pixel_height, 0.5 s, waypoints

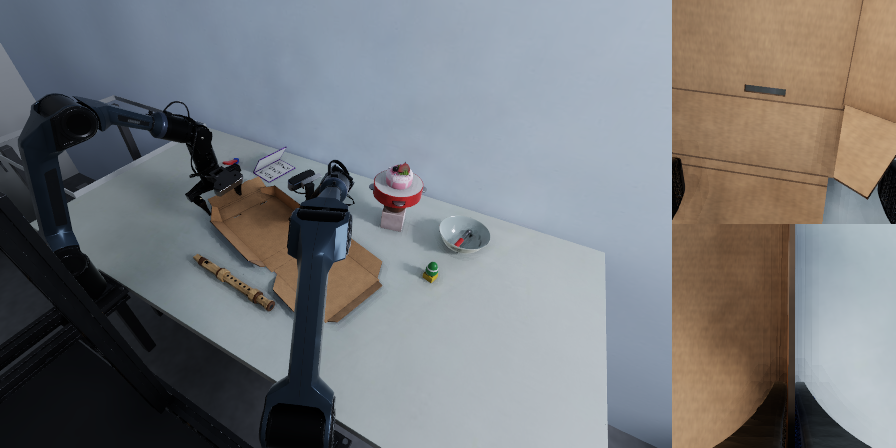R -83 635 734, -39 82 42, 74 0 67, 2. L -326 605 768, 8 99 10, -68 13 -72, 99. Camera 657, 0 67 74, 100 0 0

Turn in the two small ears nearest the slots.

R306216022501499500498 L230200053499500500501
